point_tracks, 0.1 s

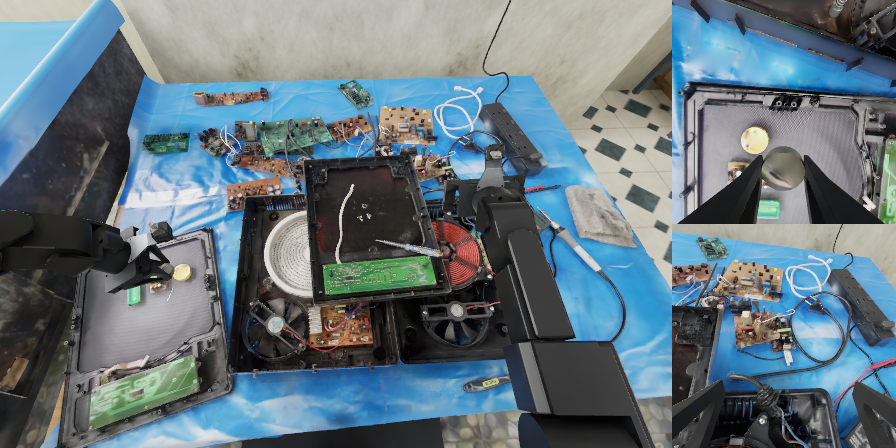R 292 -87 637, 9 -48 87, 99 -5 -13, 99. L -337 90 583, 33 36 87, 37 80 -48, 31. Base. Camera 673, 0 -50 -87
0: (493.9, 207.3, 0.532)
1: (444.0, 185.1, 0.645)
2: (502.8, 181.3, 0.629)
10: (101.2, 252.7, 0.479)
11: (164.9, 281.6, 0.571)
12: (162.3, 258.9, 0.596)
base: (0.000, 0.000, 0.000)

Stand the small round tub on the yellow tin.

0: (493.8, 207.3, 0.532)
1: (444.0, 185.2, 0.645)
2: (502.8, 181.4, 0.630)
10: (93.4, 243.7, 0.509)
11: (153.8, 269.9, 0.605)
12: (153.4, 254.1, 0.622)
